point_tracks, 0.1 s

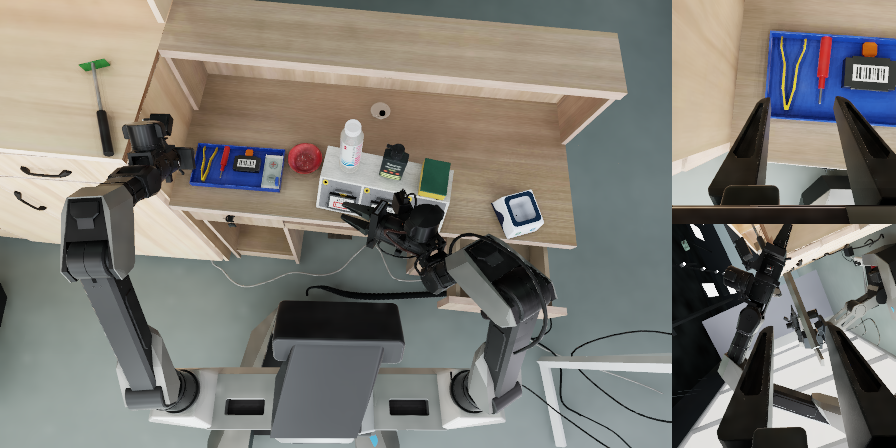R 23 -26 809, -87 -39 31, -4 67 75, 32. L -375 -176 929, -1 -41 91, 100 1 2, 39. Camera 1018, 1 -33 -94
0: (398.6, 234.6, 0.772)
1: (347.6, 203.3, 0.790)
2: (346.2, 220.1, 0.828)
10: (162.7, 165.4, 0.820)
11: (194.7, 152.1, 0.930)
12: (170.2, 151.7, 0.929)

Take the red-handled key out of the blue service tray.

0: (398.5, 234.6, 0.772)
1: (347.5, 203.2, 0.789)
2: (346.1, 220.2, 0.828)
10: (175.5, 167.1, 0.856)
11: (205.7, 155.2, 0.966)
12: (182.5, 154.3, 0.966)
